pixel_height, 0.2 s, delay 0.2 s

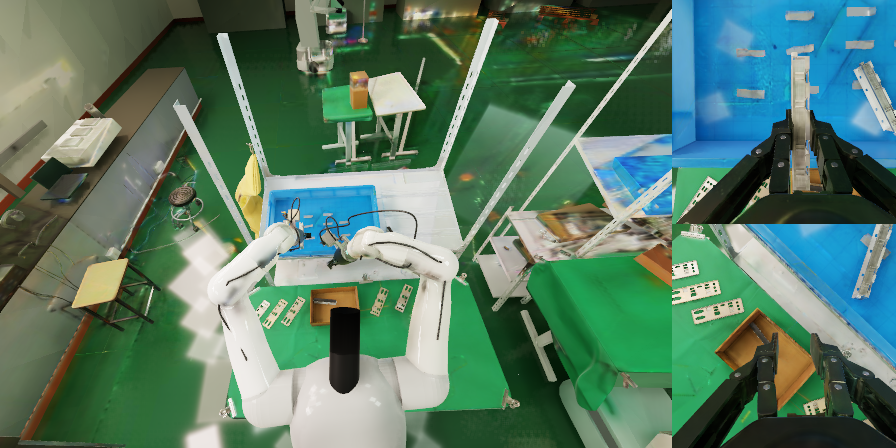R -48 997 590, -31 88 37, 69 -6 72, 31. L -187 978 712, 2 80 59, 100 -5 3, 15. Camera 1373, -2 78 62, 100 3 0

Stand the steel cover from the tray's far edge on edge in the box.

R335246360515526506517 L304252396493534504485
